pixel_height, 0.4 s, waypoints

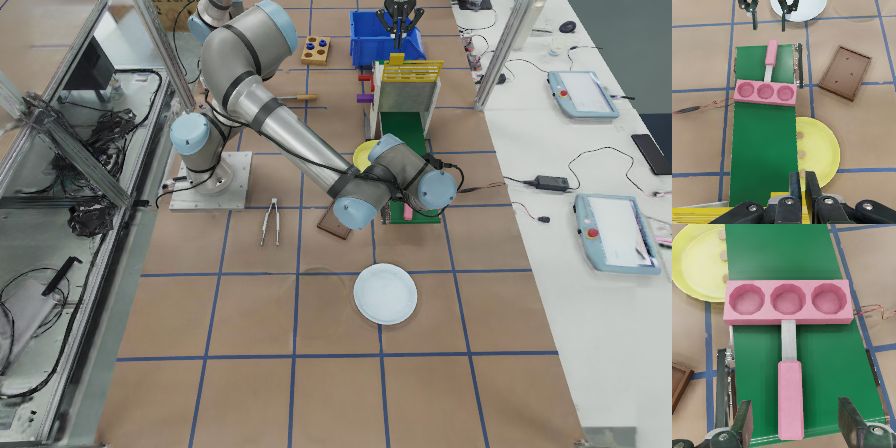R 217 841 564, 6 87 50, 99 0 -12, 62. L 169 598 923, 2 88 -47, -100 3 2, 8. Camera 998, 0 87 50, 100 1 0

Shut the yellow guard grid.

R413199158500500500500 L398045399501500500501
